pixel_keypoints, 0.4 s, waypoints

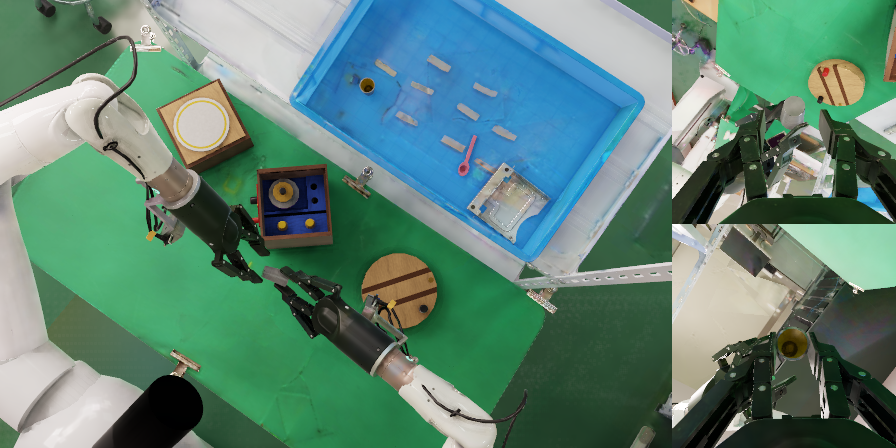R -95 101 1211, -75 -55 37, -36 81 46, 29. L -138 75 1183, 43 54 72, 17 -83 52, 50. Camera 1539, 0 -16 -99

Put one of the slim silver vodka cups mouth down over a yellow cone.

R497640500452570503445593497 L394518515433547513425594516
